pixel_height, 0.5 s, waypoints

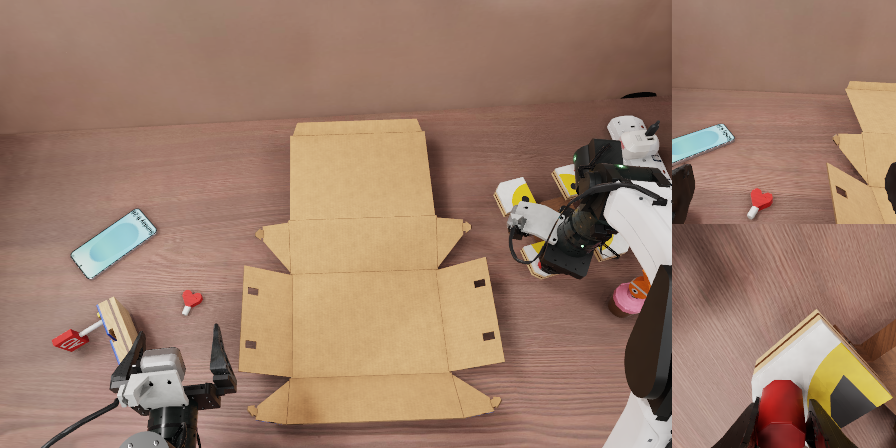R 339 828 387, -6 100 6, 46 -3 89, 20. L -217 708 227, -9 8 99, 100 -3 9, 97. Camera 898, -1 87 49, 100 1 0

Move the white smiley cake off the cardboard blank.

R549267066499497500480 L179337191
